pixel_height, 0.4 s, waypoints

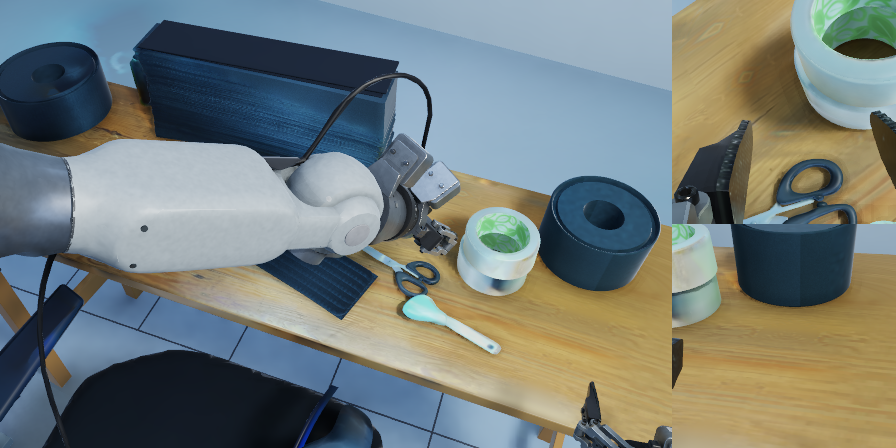R 340 658 318, 21 26 94, 98 1 -22, 100. L 143 650 562, 48 72 50, 61 14 -78, 49. Camera 785, 0 75 66, 100 0 0

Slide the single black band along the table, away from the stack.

L380216118493537542529
